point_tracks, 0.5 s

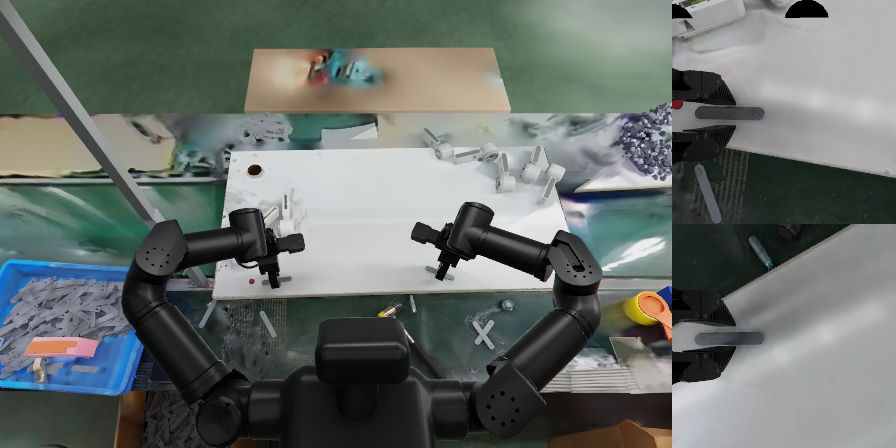R 334 152 1309, 1 52 86, 44 -77 46, 26. L -191 174 1299, 2 52 85, 19 84 -51, 26. Camera 1222, -1 -52 -86
0: (449.7, 254.9, 1.206)
1: (438.9, 278.0, 1.298)
2: (443.5, 266.0, 1.319)
10: (269.6, 262.6, 1.197)
11: (276.3, 286.0, 1.287)
12: (274.6, 272.7, 1.311)

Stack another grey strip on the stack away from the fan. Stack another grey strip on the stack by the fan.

0: (465.1, 269.6, 1.166)
1: (451.2, 292.0, 1.259)
2: (458.4, 280.1, 1.279)
10: (246.5, 270.9, 1.168)
11: (259.4, 292.5, 1.262)
12: (253.8, 279.6, 1.284)
